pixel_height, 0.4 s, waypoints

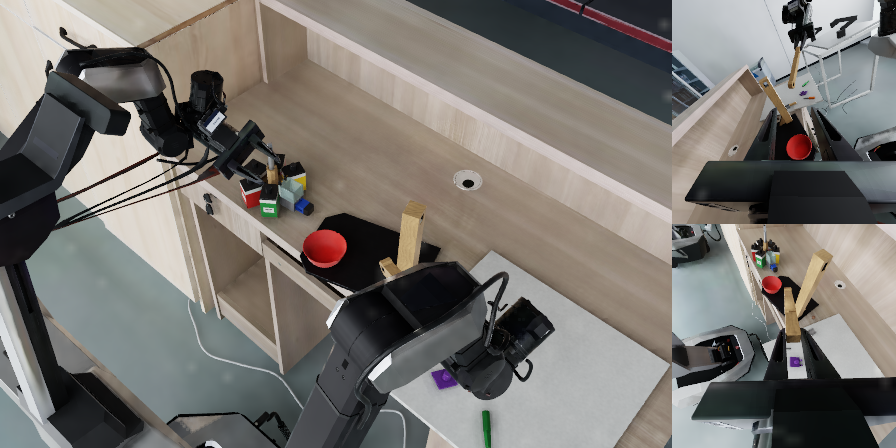R 132 824 557, -28 47 84, 91 -14 39, 18. L -120 822 845, 75 3 -66, -61 41 -68, 42. Camera 1073, 0 75 66, 100 0 0

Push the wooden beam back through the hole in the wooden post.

R392264260537457501482 L266169252500500500499
